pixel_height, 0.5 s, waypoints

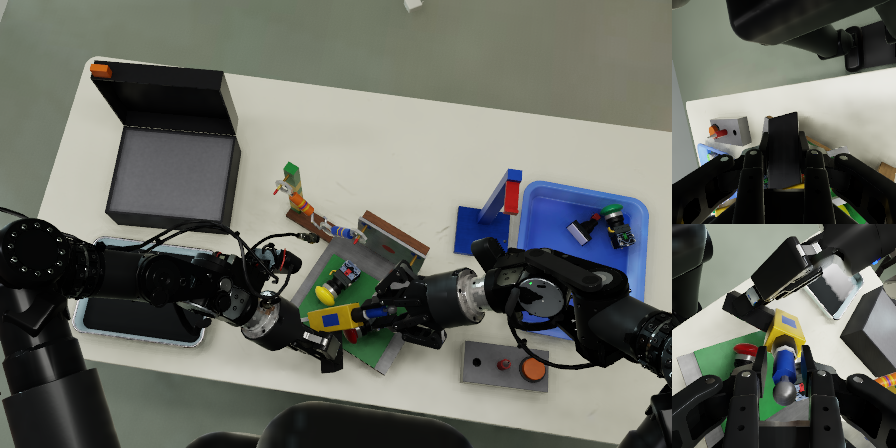R 57 940 169, -74 67 -2, -47 -49 74, 30. L -13 1021 119, 57 78 -24, -74 62 26, 30. Camera 1154, 0 95 31, 100 0 0

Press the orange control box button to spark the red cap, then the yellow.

R439308235489516498493 L317359122498499505470
